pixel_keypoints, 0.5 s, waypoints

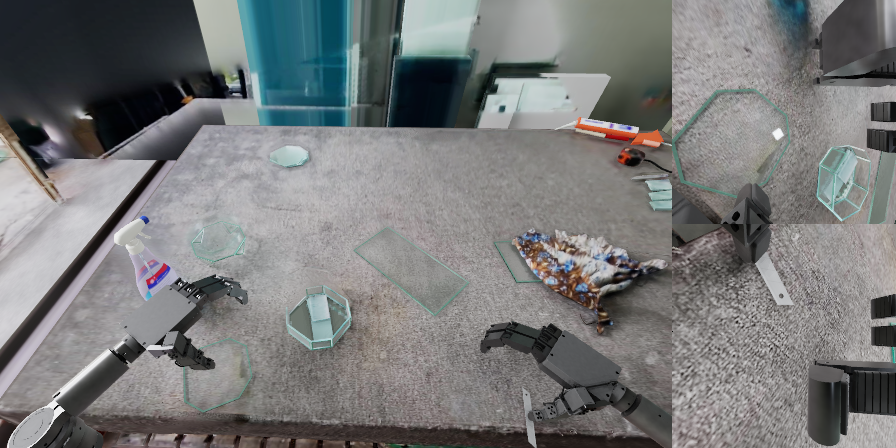R 389 327 674, -37 69 62, 19 71 -68, 121, tips -60 -30 152, -101 -167 146, -77 -187 143, -6 -90 64. L -256 227 676, 36 72 60, 15 -68 72, 123, tips -62 50 146, -92 187 127, -70 213 122, -11 105 32. Base. Camera 730, -1 -73 -69

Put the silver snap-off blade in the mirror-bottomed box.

R730697496664683499705793493t500499500i501501500m501501500r500500499 L343611501393615504365712497t501500500i500500500m500501500r500500500 B500500501
